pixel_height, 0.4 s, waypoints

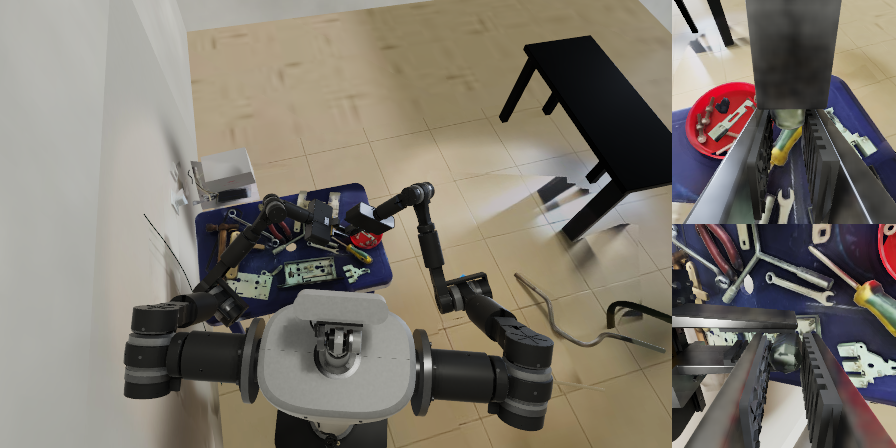R 69 1230 671, -58 82 3, 81 58 -6, 16. L 46 1249 673, 81 58 -6, -7 0 -100, 15. Camera 1401, 1 87 49, 100 -2 0

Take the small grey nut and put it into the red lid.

R351231171500500499495 L343233152500500499522
